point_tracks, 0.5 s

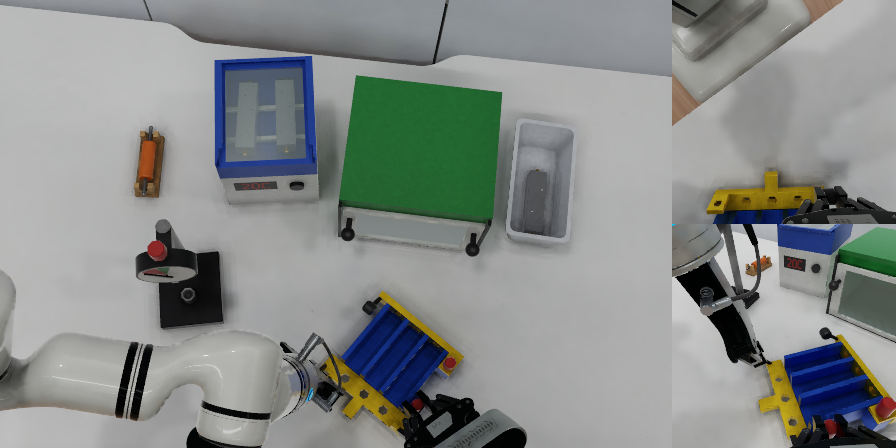R 94 208 963, -41 -32 85, 82 -55 18, 13. L -25 174 981, 16 11 98, -77 -61 20, 12. Camera 1025, 0 -32 -95
0: (476.4, 465.9, 0.861)
1: (407.1, 414.9, 0.960)
2: (430.1, 398.0, 0.966)
10: (292.7, 380.4, 0.864)
11: (304.2, 364.4, 0.985)
12: (325.5, 382.4, 0.978)

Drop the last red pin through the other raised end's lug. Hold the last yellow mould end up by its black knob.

0: (481.8, 465.1, 0.831)
1: (414.5, 409.1, 0.932)
2: (428.9, 398.5, 0.936)
10: (292.6, 380.1, 0.864)
11: (308.2, 367.6, 0.983)
12: (321.3, 378.7, 0.979)
